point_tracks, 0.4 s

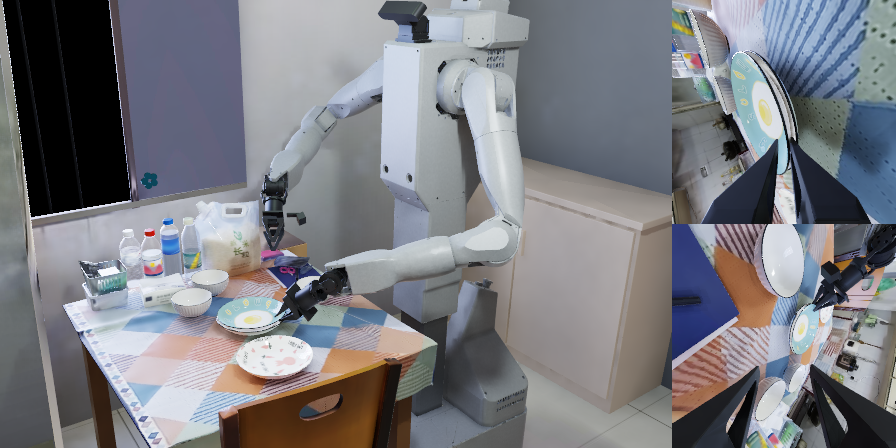R -199 61 2046, 3 88 -47, 2 -47 -88, 59. L -157 260 1814, -72 53 45, 61 79 5, 14. Base. Camera 911, 0 -94 -34
0: (273.8, 210.1, 2.103)
1: (274.0, 248.6, 2.081)
2: (272.4, 237.6, 2.012)
10: (310.3, 295.9, 1.760)
11: (284.0, 321.1, 1.815)
12: (276.6, 311.7, 1.813)
base: (0.000, 0.000, 0.000)

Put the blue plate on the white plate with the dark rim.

0: (273.9, 210.1, 2.103)
1: (274.1, 248.7, 2.082)
2: (272.4, 237.5, 2.011)
10: (312.4, 293.5, 1.761)
11: (286.6, 319.5, 1.815)
12: (279.2, 310.2, 1.814)
